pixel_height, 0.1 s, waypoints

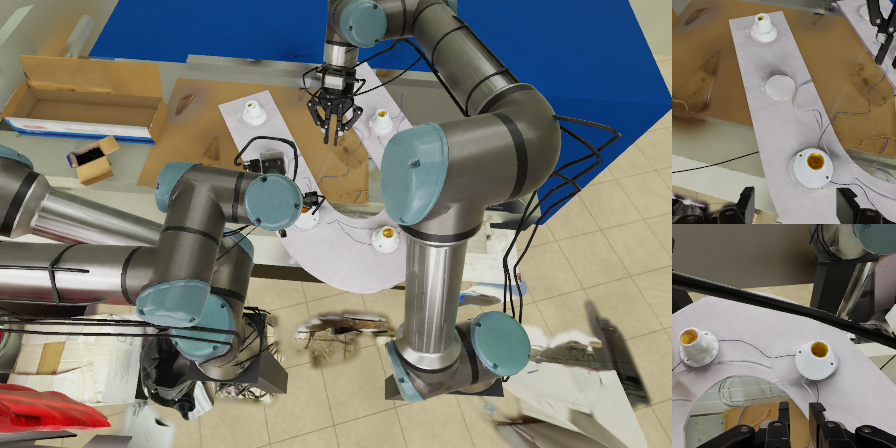R 6 731 612, -10 87 -49, -98 0 18, 19. L -96 700 408, -7 87 50, 99 -1 16, 66. Camera 942, 2 89 46, 100 -2 0

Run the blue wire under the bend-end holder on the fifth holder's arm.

R330144193499504500496 L286205224500501501501
